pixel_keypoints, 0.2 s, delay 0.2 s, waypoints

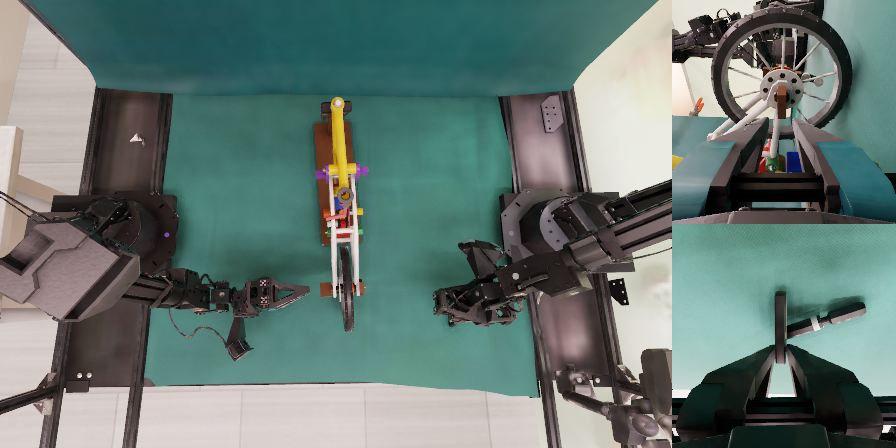R 257 203 738, -14 52 84, 98 16 7, 8. L -64 136 693, 100 -6 5, -3 26 96, 21. Camera 793, 2 -22 -97

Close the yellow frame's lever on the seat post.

R650614477617640480626642479 L410605457473600444472599471
